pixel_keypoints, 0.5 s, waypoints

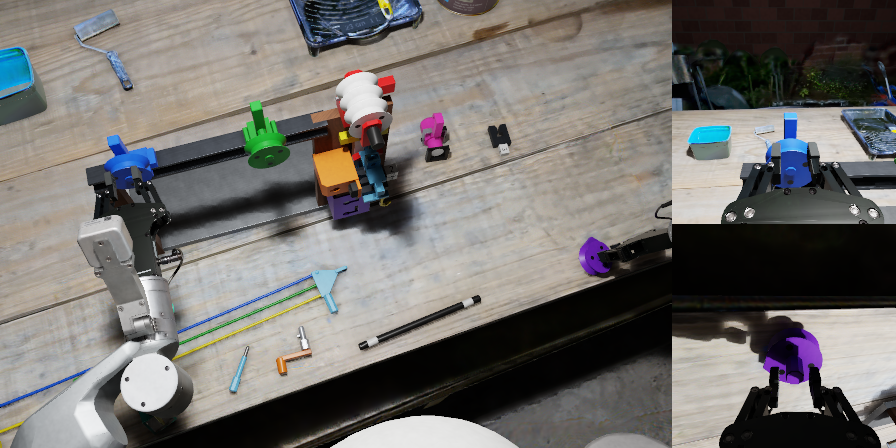R 475 48 1069, -37 24 90, -84 33 -43, 27. L -258 -51 762, -27 -89 36, 96 -26 10, 24. Camera 1067, 0 -39 -92

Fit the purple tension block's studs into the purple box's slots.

R826523515776539512760551514 L307572500310430500270445499
